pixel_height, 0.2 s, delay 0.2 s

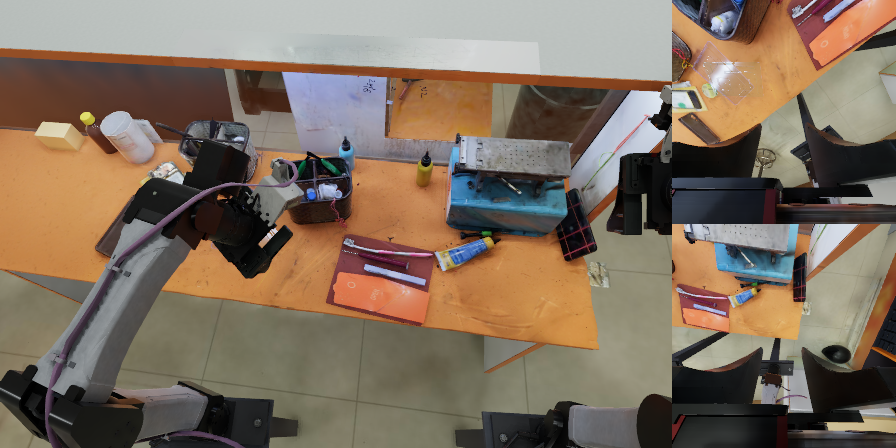R 377 535 261, 2 88 47, 100 -1 -4, 62. L -200 642 282, 24 94 26, 66 4 -75, 70. Camera 854, -8 89 46, 100 8 0

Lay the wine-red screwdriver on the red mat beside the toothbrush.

R637221319500500500499 L253251216501500500501
